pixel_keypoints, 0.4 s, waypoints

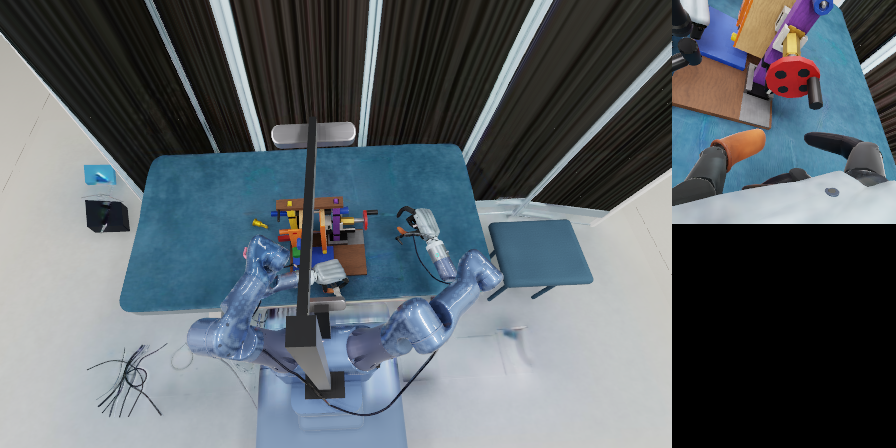R 218 -5 1229, -85 2 53, -4 -100 -3, 31, tips 3 100 112, -8 127 135, -13 79 74, -29 85 66, -47 88 59. L 1 238 1288, 20 77 60, 91 -38 18, 21, tips -2 103 111, 14 124 133, 23 76 91, 36 82 75, 55 87 71. Camera 1265, -1 -48 -88

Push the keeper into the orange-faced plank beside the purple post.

R596496500563511500562485500t500500499i500500500r500500500l500500500 L493559482502592481497596484i500500500r500500500
